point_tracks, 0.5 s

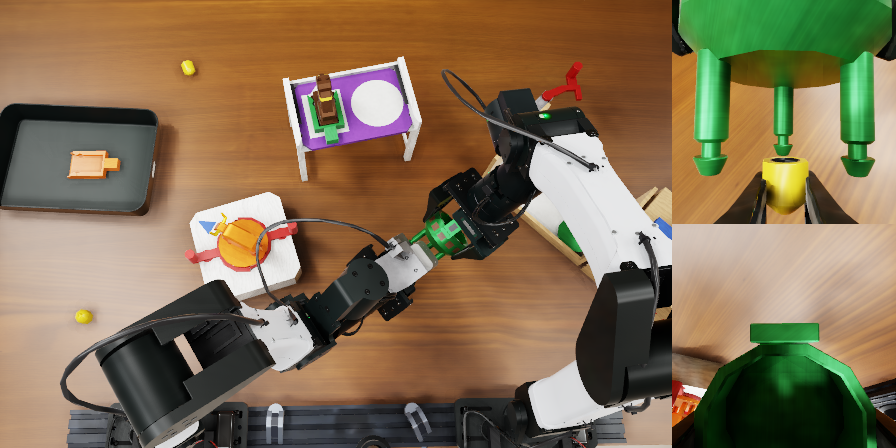R 156 15 818, -44 47 77, 59 80 -15, 64. L 117 54 867, 69 -38 62, 58 80 -16, 20. Camera 903, 0 -30 -95
0: (499.5, 192.0, 0.725)
1: (426.6, 211.4, 0.824)
2: (462.6, 258.3, 0.811)
10: (360.5, 295.3, 0.793)
11: (420.8, 270.0, 0.864)
12: (405.1, 249.0, 0.870)

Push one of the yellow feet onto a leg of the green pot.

0: (495.1, 197.3, 0.727)
1: (423.1, 222.7, 0.819)
2: (454.1, 262.6, 0.807)
10: (372.6, 285.5, 0.770)
11: (437.4, 255.1, 0.830)
12: (423.1, 236.3, 0.835)
